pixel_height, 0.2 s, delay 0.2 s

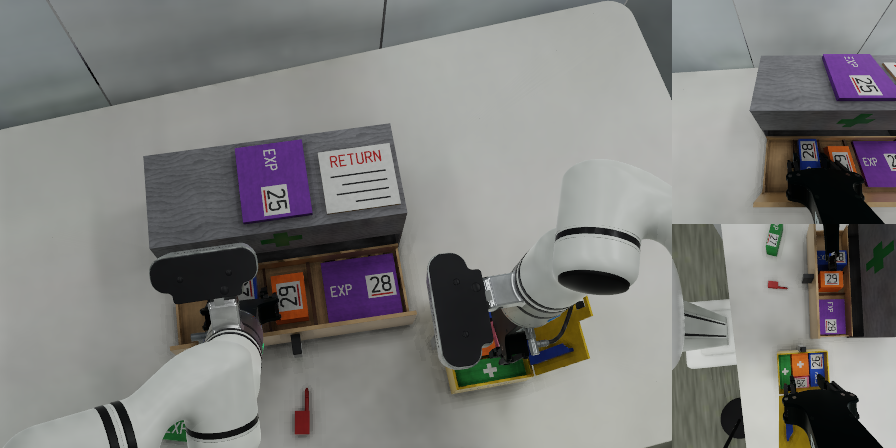R 178 813 165, -2 100 0, -16 0 99, 46. L -112 868 210, -7 87 48, 99 0 15, 45. Camera 900, 0 94 33, 100 0 0

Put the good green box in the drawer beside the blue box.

R495329087500500500499 L243303039500500499497
